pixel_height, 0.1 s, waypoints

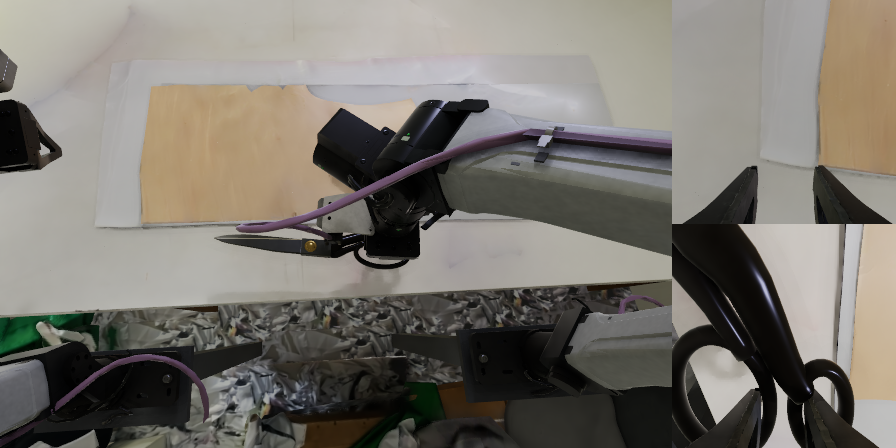R 85 487 132, 3 100 -1, 4 1 100, 22. L -365 388 211, -6 94 34, 99 0 17, 28. Camera 555, 2 96 30, 100 -2 0

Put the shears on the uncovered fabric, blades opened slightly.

R406226083501499503478 L038152167499500500501
